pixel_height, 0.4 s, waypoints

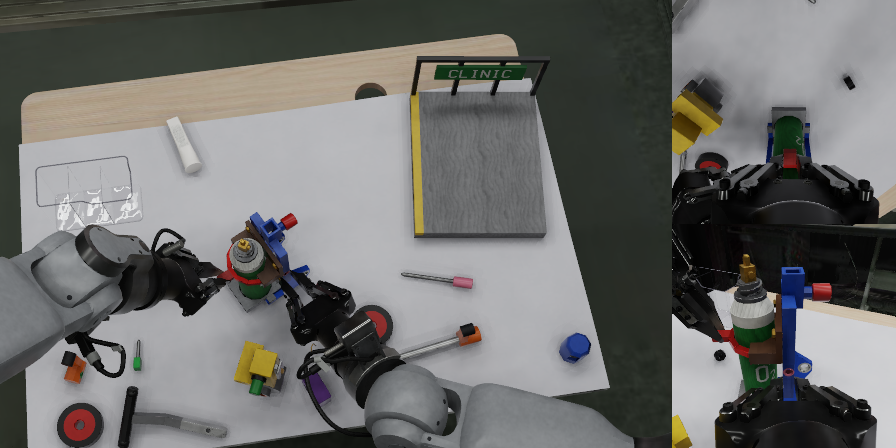R -68 1202 373, -51 50 70, 81 1 58, 12. L -149 1155 355, 40 87 28, -58 1 81, 14. Camera 1270, 0 94 35, 100 0 0

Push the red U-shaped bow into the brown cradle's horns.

R286276068500500500511 L224277114501500500511
